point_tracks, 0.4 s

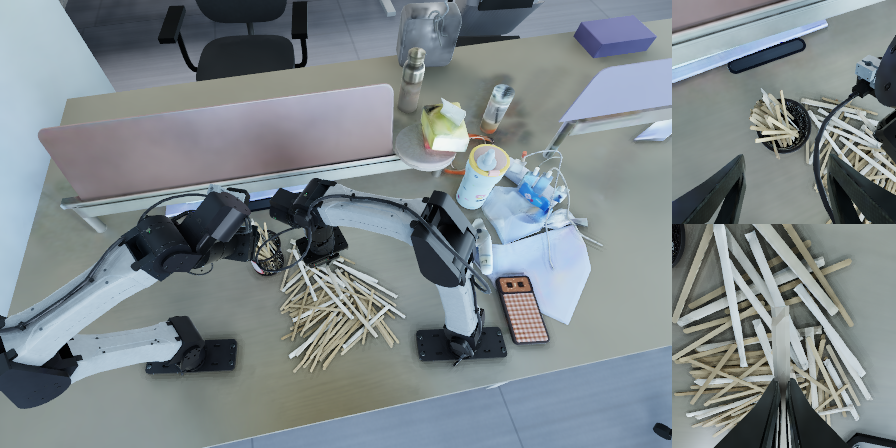R -27 90 881, 5 54 84, 91 -37 19, 8. L -196 23 771, 15 -10 98, 98 14 -14, 60. Camera 896, -1 -52 -85
0: (320.3, 235.9, 0.781)
1: (319.4, 264.1, 0.879)
2: (330.0, 259.6, 0.884)
10: (214.5, 244.1, 0.653)
11: (260.2, 237.8, 0.765)
12: (223.7, 232.4, 0.776)

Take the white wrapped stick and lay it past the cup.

0: (327.2, 224.2, 0.775)
1: (323.9, 251.7, 0.876)
2: (333.5, 249.8, 0.878)
10: (242.7, 261.5, 0.668)
11: (281.1, 249.1, 0.780)
12: (248.1, 244.3, 0.789)
